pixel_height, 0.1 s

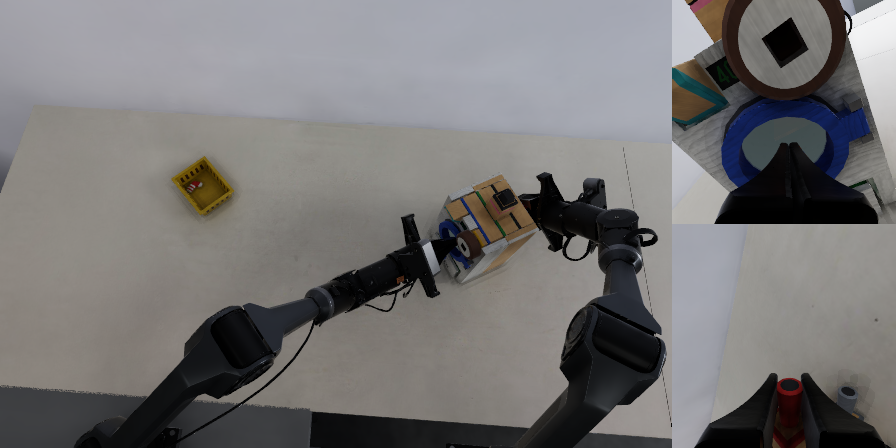R 394 884 418, -32 71 63, 32 71 -63, 17. L 225 860 324, 88 14 45, 33 50 -80, 0. Camera 966, 0 92 39, 100 0 0

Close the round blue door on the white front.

R526206079501498499483
